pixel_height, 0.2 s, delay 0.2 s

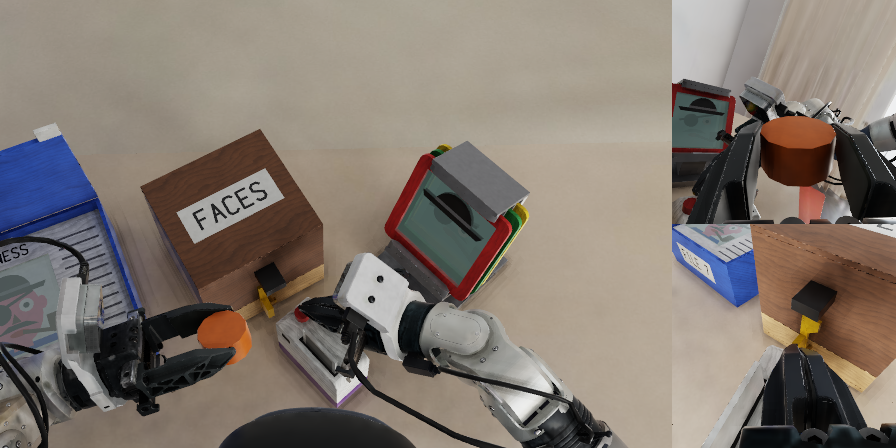R -20 754 292, -84 44 34, 37 -1 93, 0. L -90 641 227, 94 -26 24, 14 -36 -92, 40. Camera 859, 1 89 45, 100 -1 0

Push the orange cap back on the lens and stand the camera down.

R344334104501516503500 L220333219500500500460
